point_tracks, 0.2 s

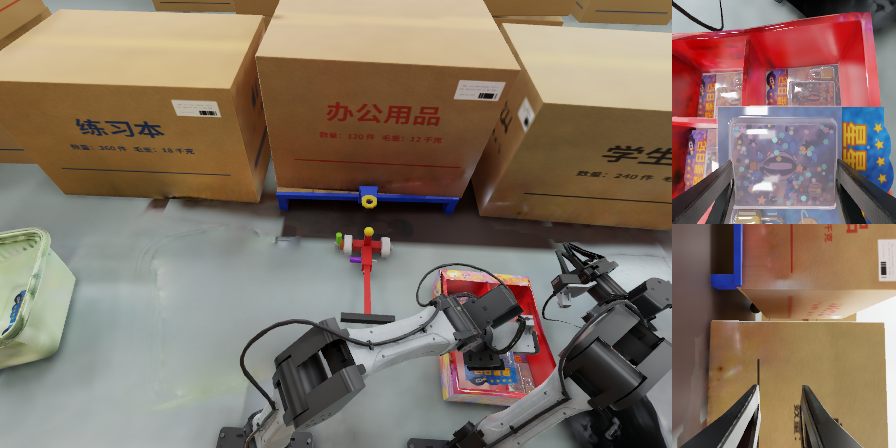R 554 67 812, -39 -72 57, 1 -62 -78, 30. L 327 259 714, 59 44 68, -6 86 -50, 67. Camera 863, 1 -62 -79
0: (607.5, 293.2, 0.744)
1: (559.6, 257.2, 0.832)
2: (570.9, 245.6, 0.792)
10: (472.3, 333.4, 0.633)
11: (493.5, 367.8, 0.692)
12: (486.7, 325.0, 0.736)

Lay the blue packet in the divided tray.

0: (607.1, 293.2, 0.745)
1: (559.4, 257.2, 0.833)
2: (570.7, 245.6, 0.794)
10: (472.3, 333.4, 0.633)
11: (491.9, 357.7, 0.702)
12: (488.2, 334.2, 0.726)
